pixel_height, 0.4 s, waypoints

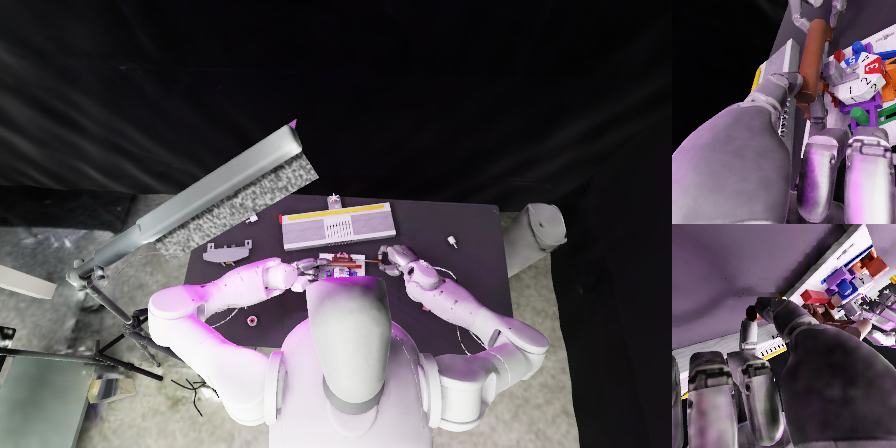R 152 1269 412, -47 88 10, -13 4 -99, 11, tips -40 -86 194, -40 -104 195, -26 -79 97, -5 -80 91, 14 -85 82. L -28 1211 386, 98 5 19, -5 100 -1, 17, tips -40 88 191, -40 116 192, -22 83 95, -3 85 90, 15 90 78. Camera 1301, -1 91 40, 100 1 0

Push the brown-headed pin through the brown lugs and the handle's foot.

R378261033500500500489t500500500r500500500 L330263090500500500483t500500500i500500500m500500500
